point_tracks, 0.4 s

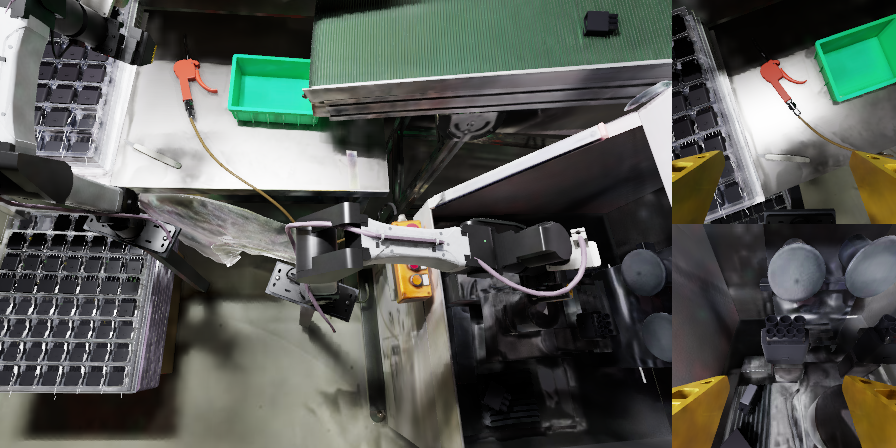R 425 75 757, 85 13 51, 5 95 -32, 83. L -411 -347 765, 9 -15 98, 94 34 -3, 94. Camera 956, 10 -32 -94
0: (521.0, 258.1, 0.696)
1: (553.7, 237.5, 0.773)
2: (565.9, 290.8, 0.740)
10: (76.8, 21.4, 0.647)
11: (149.7, 53.2, 0.763)
12: (94.9, 33.5, 0.767)

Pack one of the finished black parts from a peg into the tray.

0: (532.7, 258.0, 0.701)
1: (563.7, 237.7, 0.779)
2: (576.3, 290.2, 0.746)
10: (76.8, 21.4, 0.647)
11: (149.7, 53.1, 0.763)
12: (94.9, 33.5, 0.767)
